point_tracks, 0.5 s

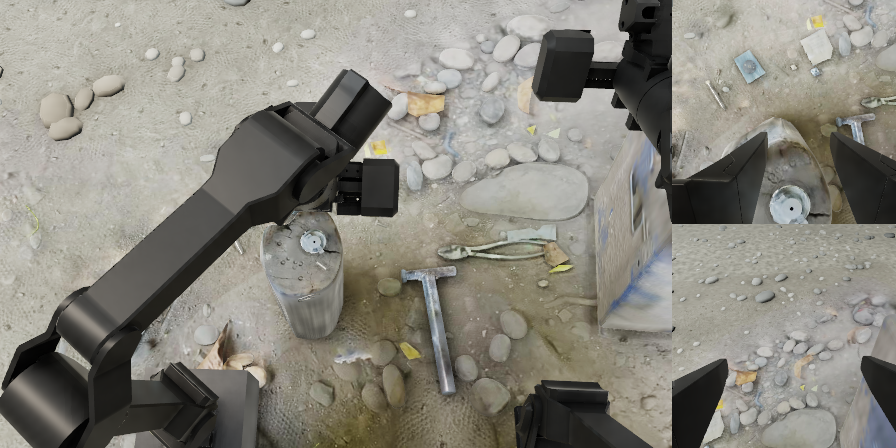R 283 -183 603, 6 -61 79, 100 5 -3, 86. L -21 -38 722, 7 3 100, 100 4 -7, 39. Camera 881, -1 -36 -93
0: (662.3, 94.9, 0.508)
1: (564.5, 40.0, 0.605)
2: (671.4, 43.8, 0.601)
10: (307.0, 182.8, 0.602)
11: (343.1, 193.1, 0.720)
12: (294.0, 191.4, 0.724)

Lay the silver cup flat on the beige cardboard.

0: (662.3, 95.1, 0.508)
1: (564.5, 40.1, 0.605)
2: (671.6, 43.8, 0.601)
10: (289.9, 206.5, 0.557)
11: (334.0, 209.6, 0.674)
12: (280.0, 209.5, 0.679)
